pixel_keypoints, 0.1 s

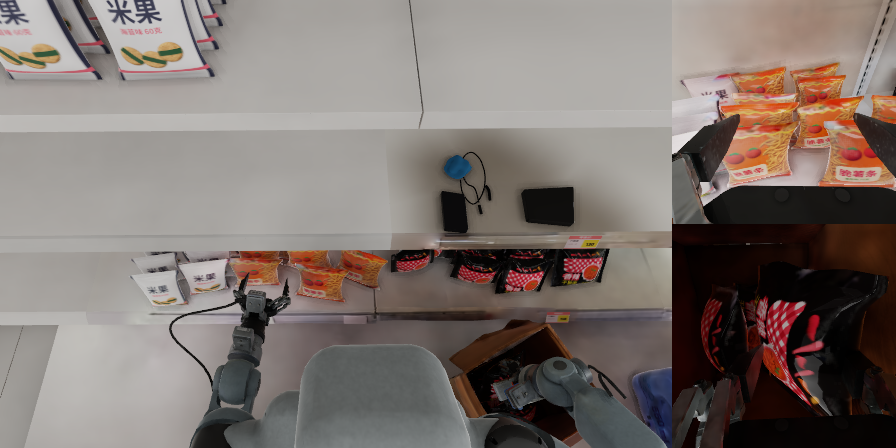R 467 433 1202, -4 32 95, -42 -87 27, 63. L -180 137 1153, 12 -71 69, 99 13 -4, 101. Camera 1323, -1 -45 -89

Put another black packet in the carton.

R687734500676756499659710501
